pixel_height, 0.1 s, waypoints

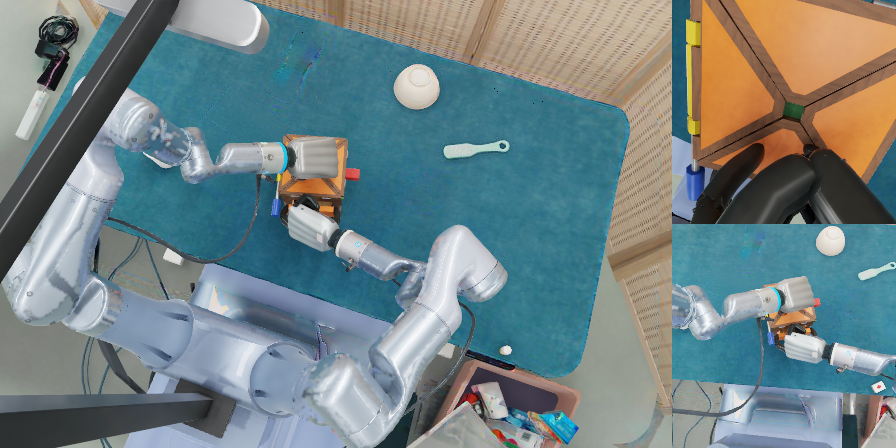R -49 1095 377, 2 86 52, -100 -2 6, 94, tips -29 69 139, -40 148 148, -39 76 93, -50 75 74, -64 75 60. L -47 1053 435, -10 99 -11, 98 11 15, 28, tips 11 94 121, 34 114 148, 30 72 85, 43 78 70, 57 75 56. Camera 1224, 0 95 30, 100 0 0

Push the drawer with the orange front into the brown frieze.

R312208127500500500456t500500500i500500500 L312176171500500500504t500501498i500498499r500500500
